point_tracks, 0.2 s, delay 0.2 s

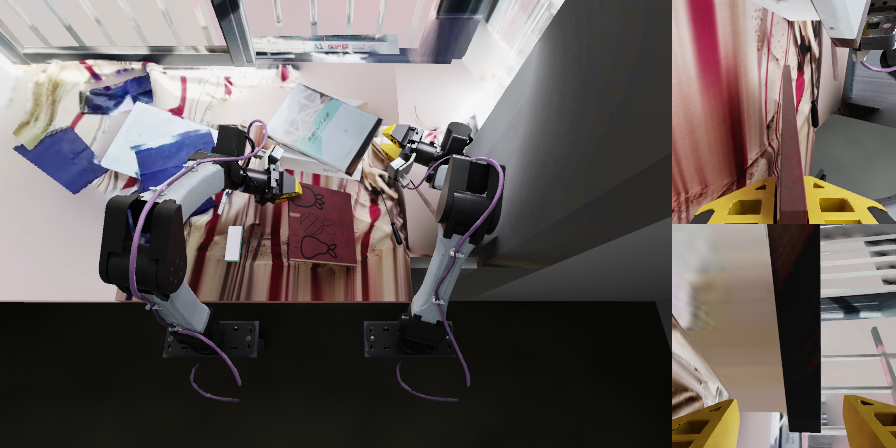R 132 -221 928, -89 -39 23, -5 -42 -90, 50. L -96 -78 841, 83 15 53, 55 -32 -77, 8. Camera 863, 2 -35 -94
0: (428.9, 155.9, 0.901)
1: (384.6, 148.6, 0.960)
2: (386.8, 131.7, 0.897)
10: (247.7, 180.6, 0.777)
11: (298.7, 189.1, 0.831)
12: (293.3, 193.7, 0.852)

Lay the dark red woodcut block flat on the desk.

0: (430.9, 153.7, 0.887)
1: (386.5, 145.7, 0.948)
2: (388.5, 128.2, 0.885)
10: (251.5, 185.6, 0.797)
11: (301.5, 194.4, 0.847)
12: (297.2, 198.4, 0.865)
